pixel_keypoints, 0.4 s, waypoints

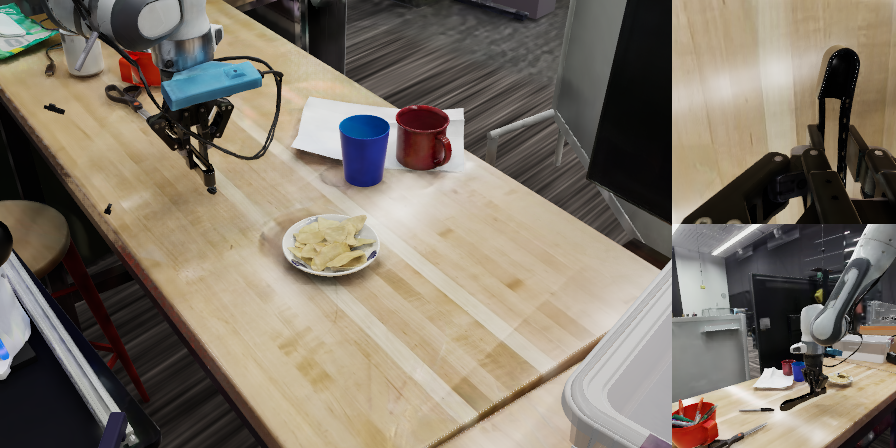R -219 -103 1199, 1 81 59, -86 30 -40, 21. Camera 690, 0 -80 -60

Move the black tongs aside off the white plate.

R353306520367402517358410521
